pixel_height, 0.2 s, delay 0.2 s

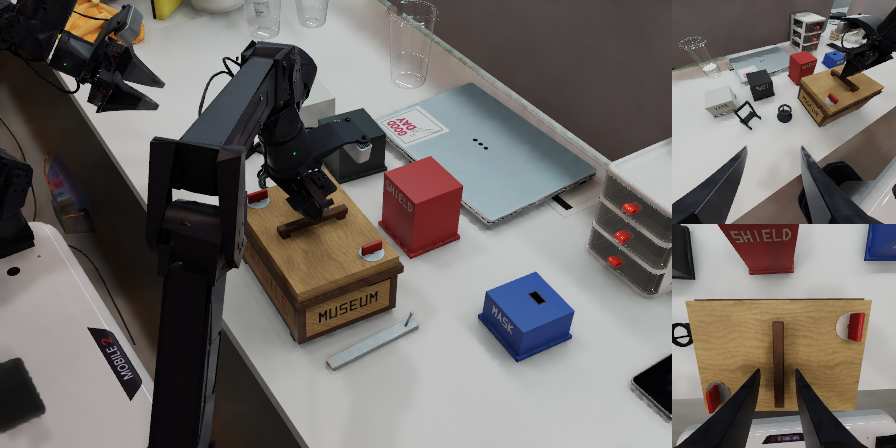R -35 749 887, 23 96 12, 46 0 -89, 37. L -270 690 1080, 85 53 4, 5 0 -100, 59. Camera 890, 0 66 75, 100 0 0

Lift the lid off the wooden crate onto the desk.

R311217125499499501492 L151093200500500500501
